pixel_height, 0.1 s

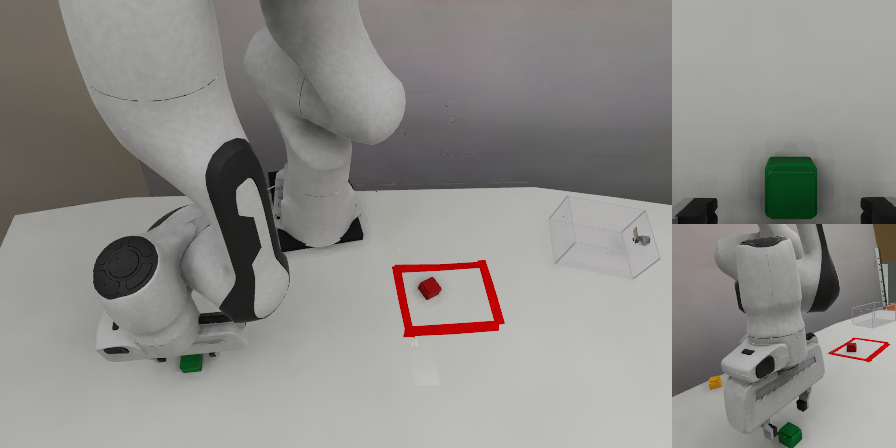R -199 681 222, 0 100 0, -99 0 -12, 70. Camera 728, 5 81 58, 100 -6 0

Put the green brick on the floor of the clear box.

R187355043500500500493
